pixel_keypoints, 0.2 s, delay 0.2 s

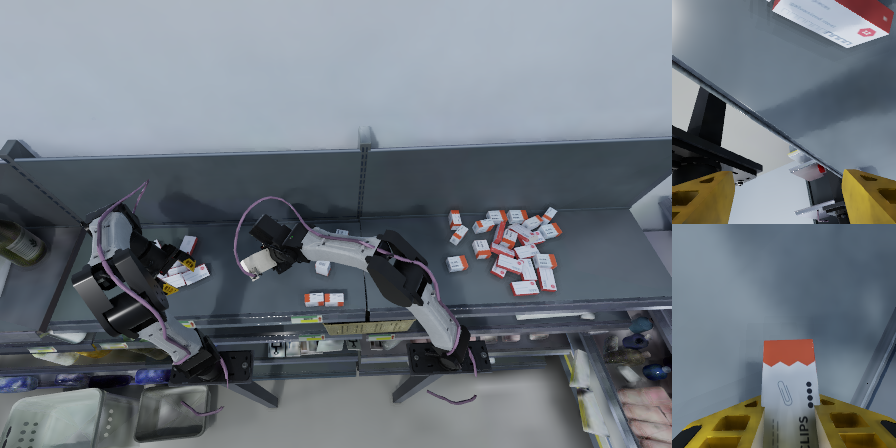R -186 91 993, -42 20 89, -50 -87 -4, 19. L -404 142 905, 41 59 70, 52 -78 35, 56. Camera 953, -1 -54 -84

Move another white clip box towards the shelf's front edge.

R444573436449568456443565456 L309546490356568487335609473
